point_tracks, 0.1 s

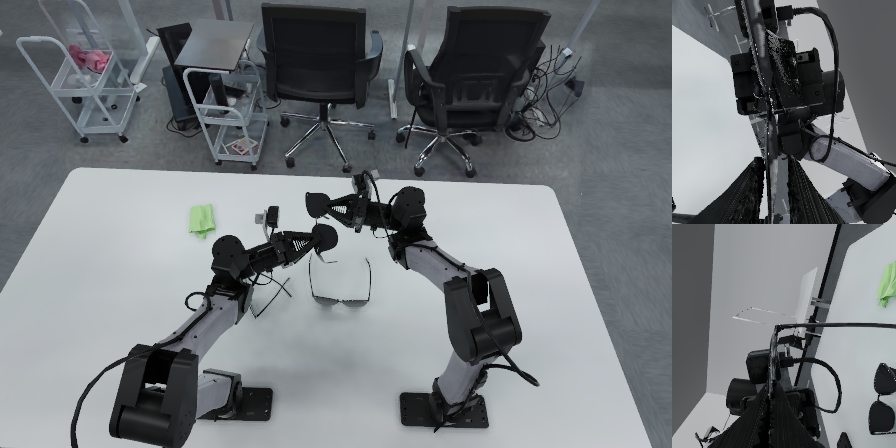R -23 -39 809, -99 -16 1, -5 38 92, 2. L -46 32 782, 92 -34 18, 10 -23 -97, 17. Camera 936, 2 -54 -84
0: (378.1, 215.3, 0.807)
1: (325.9, 204.7, 0.799)
2: (325.7, 208.8, 0.819)
10: (262.3, 258.4, 0.761)
11: (315.2, 237.0, 0.764)
12: (314.5, 240.4, 0.800)

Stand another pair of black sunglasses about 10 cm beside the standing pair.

0: (378.1, 215.3, 0.807)
1: (325.9, 204.8, 0.800)
2: (325.7, 208.6, 0.818)
10: (262.3, 258.5, 0.761)
11: (315.0, 237.7, 0.771)
12: (314.6, 239.8, 0.794)
